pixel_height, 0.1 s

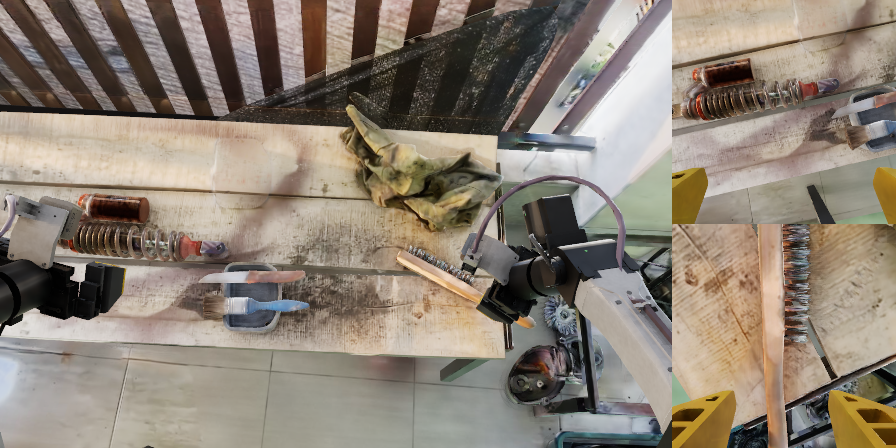R 240 829 230, -27 95 15, 50 1 87, 53. L -349 638 211, 15 83 54, 97 0 -26, 94. Camera 904, -2 92 38, 100 2 0

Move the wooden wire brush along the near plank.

R493288075501500502501 L078264266500500500500
